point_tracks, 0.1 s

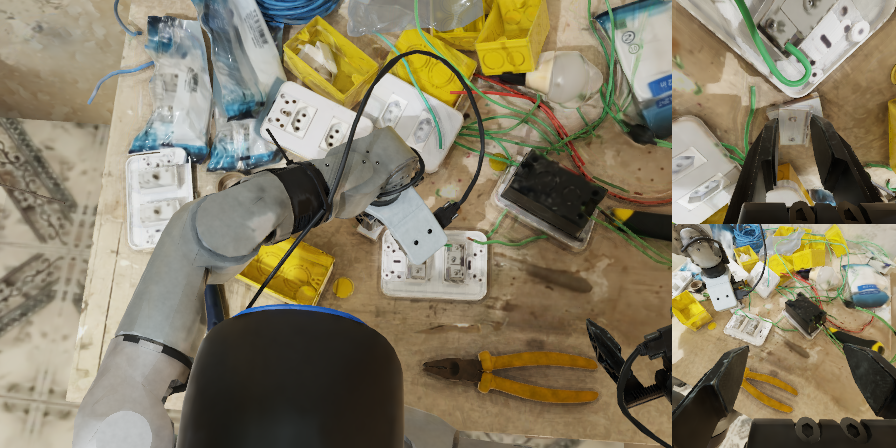R 274 80 688, -27 -57 78, 95 -30 11, 82. L 48 -12 909, 1 29 96, -77 61 -18, 24. Camera 883, 0 -30 -95
0: (726.0, 412.3, 0.594)
1: (586.2, 329.6, 0.682)
2: (687.8, 294.8, 0.693)
10: (380.7, 179.5, 0.794)
11: (362.1, 225.0, 0.905)
12: (389.9, 203.0, 0.913)

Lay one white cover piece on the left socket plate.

10: (380.1, 173.0, 0.773)
11: (363.8, 218.7, 0.884)
12: (384.8, 202.2, 0.890)
